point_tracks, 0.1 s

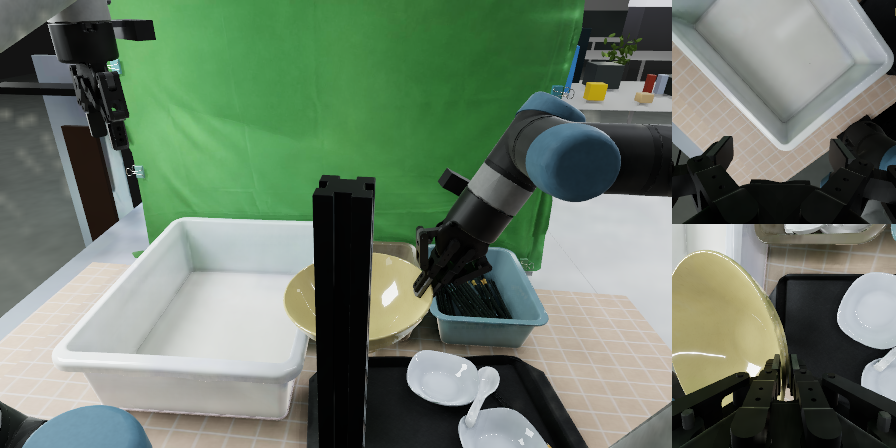R 136 92 661, -49 80 35, 87 41 27, 7. L -331 -125 649, 1 89 45, 67 32 -67, 85. Camera 630, 0 -90 -44
0: (475.1, 221.2, 0.619)
1: (419.6, 282.6, 0.657)
2: (434.6, 289.4, 0.665)
10: (87.5, 50.6, 0.595)
11: (121.9, 145.7, 0.614)
12: (97.9, 131.8, 0.684)

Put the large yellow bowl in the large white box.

0: (440.9, 179.2, 0.644)
1: (391.7, 242.4, 0.681)
2: (402.4, 247.3, 0.687)
10: (45.5, 16.5, 0.578)
11: (82.1, 115.3, 0.596)
12: (61.8, 104.4, 0.667)
